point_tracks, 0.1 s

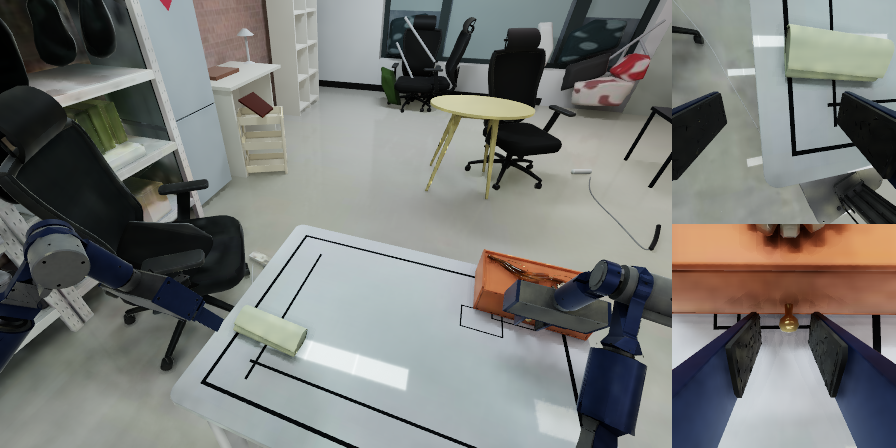R 440 223 734, 15 48 87, 93 22 -28, 36. L -281 194 657, 33 57 75, 89 7 -45, 86. Base. Camera 654, 0 -80 -61
0: (550.4, 308.4, 0.630)
1: (514.6, 317.6, 0.742)
2: (541.4, 325.1, 0.726)
10: (155.2, 294.4, 0.567)
11: (218.0, 323.8, 0.633)
12: (182.0, 313.2, 0.681)
base: (0.000, 0.000, 0.000)

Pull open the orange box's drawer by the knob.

0: (551.0, 308.5, 0.631)
1: (515.7, 317.7, 0.742)
2: (541.2, 324.9, 0.728)
10: (155.1, 294.6, 0.567)
11: (218.0, 323.9, 0.633)
12: (181.9, 313.3, 0.681)
